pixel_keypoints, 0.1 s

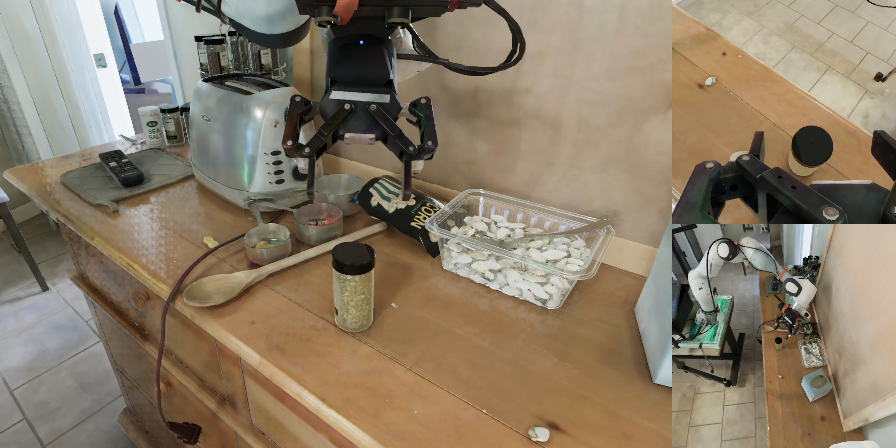R 22 -24 422, -3 96 -27, -100 -2 4, 88. Camera 328, -2 -87 -49

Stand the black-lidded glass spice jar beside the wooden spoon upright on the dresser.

R523294497580458493464456499
